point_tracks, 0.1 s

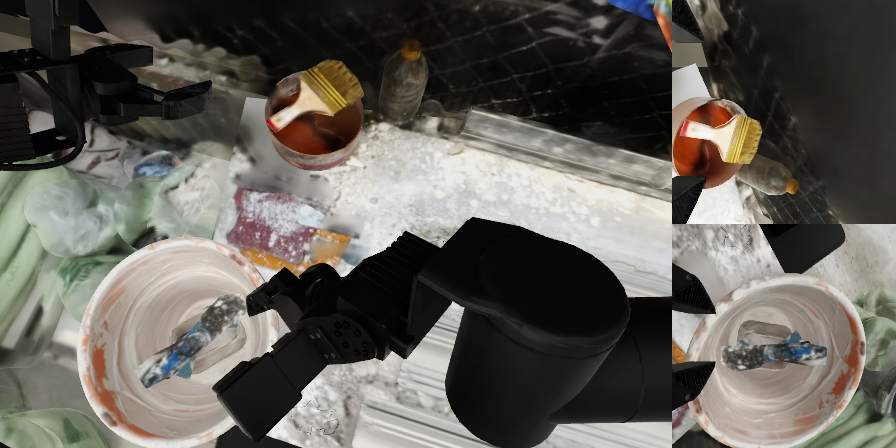R -82 117 511, -48 29 83, -58 -81 -5, 45. L -202 -214 588, 52 -44 73, 81 52 -27, 108. Camera 766, 0 -30 -95
0: (310.9, 308.2, 0.412)
1: (283.5, 342.4, 0.513)
2: (251.9, 299.3, 0.509)
10: (111.8, 87.3, 0.500)
11: (224.7, 89.8, 0.570)
12: (158.3, 51.3, 0.605)

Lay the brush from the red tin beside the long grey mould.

0: (371.7, 322.5, 0.413)
1: (329.7, 350.9, 0.515)
2: (302.2, 305.2, 0.512)
10: (111.7, 87.4, 0.500)
11: (224.5, 89.8, 0.571)
12: (158.2, 51.3, 0.605)
